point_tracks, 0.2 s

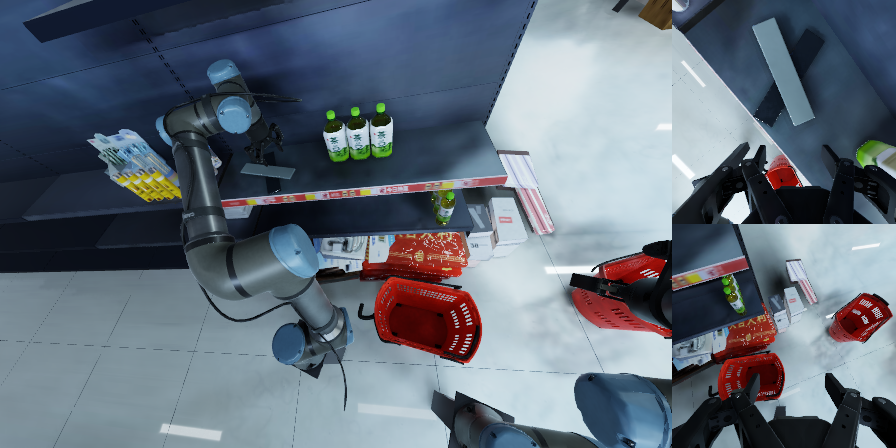R 561 134 475, 35 9 93, 90 25 -36, 88. L -234 -249 844, 17 44 88, 63 -74 24, 78. Camera 1596, -19 -51 -84
0: (657.9, 301.0, 0.363)
1: (569.4, 279.2, 0.494)
2: (637.1, 297.1, 0.455)
10: (258.1, 132.1, 0.738)
11: (282.4, 149.0, 0.855)
12: (264.2, 166.4, 0.832)

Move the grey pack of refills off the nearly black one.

10: (254.4, 128.0, 0.791)
11: (275.8, 145.7, 0.912)
12: (262.4, 162.9, 0.873)
